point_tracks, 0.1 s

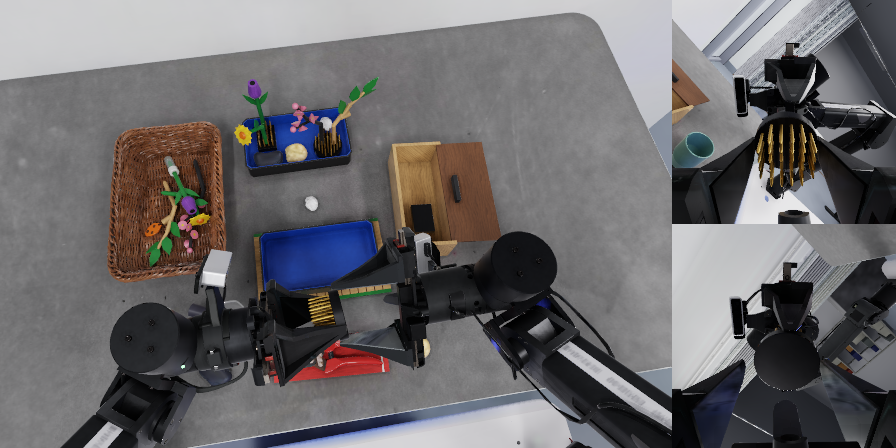R 10 99 471, -98 17 -6, 14 93 33, 67. L -3 105 478, 98 -18 7, 12 30 -95, 56. Camera 743, 0 -36 -93
0: (450.7, 294.5, 0.479)
1: (339.4, 279.2, 0.457)
2: (350.2, 347.9, 0.486)
10: (224.8, 339.3, 0.469)
11: (337.3, 337.0, 0.442)
12: (329.2, 302.0, 0.514)

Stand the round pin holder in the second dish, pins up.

0: (451.7, 295.0, 0.480)
1: (340.6, 279.2, 0.458)
2: (351.5, 348.6, 0.487)
10: (224.4, 339.1, 0.468)
11: (334.8, 326.5, 0.459)
12: (331.1, 309.9, 0.492)
